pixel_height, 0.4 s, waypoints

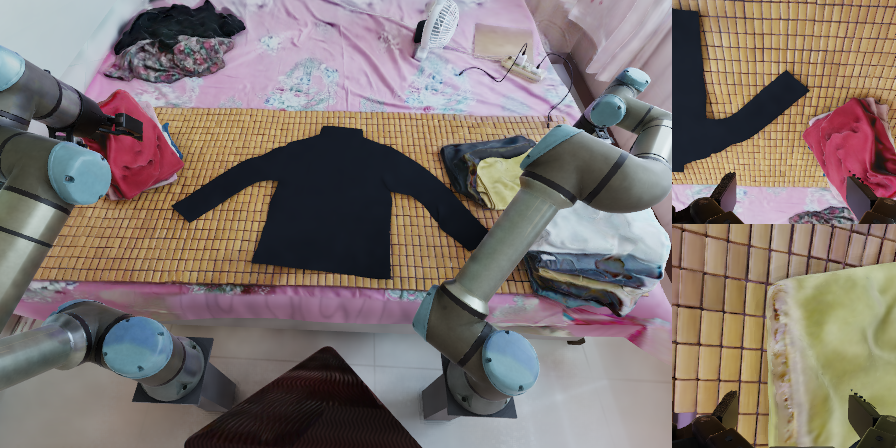R 750 924 871, -17 99 -1, -98 -17 -7, 88. L -462 558 590, 0 87 50, -100 0 0, 88. Camera 992, 0 84 55, 100 0 0

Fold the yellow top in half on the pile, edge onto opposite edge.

R558159064500501500445
